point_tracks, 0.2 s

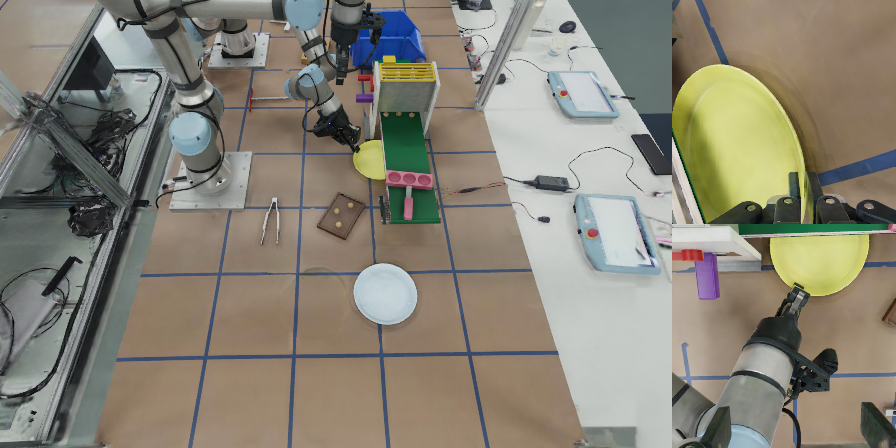R 10 -438 1021, -10 47 88, -1 88 -47, 88. L 72 -274 1276, 51 64 57, -71 -6 70, 9. Camera 998, -1 -50 -87
0: (344.3, 35.0, 0.916)
1: (339.4, 61.6, 1.047)
2: (339.3, 86.6, 0.996)
10: (339.0, 122.2, 1.208)
11: (352.7, 149.2, 1.286)
12: (358.7, 148.5, 1.266)

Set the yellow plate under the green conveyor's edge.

10: (339.1, 122.1, 1.207)
11: (351.5, 149.3, 1.290)
12: (360.1, 148.3, 1.261)
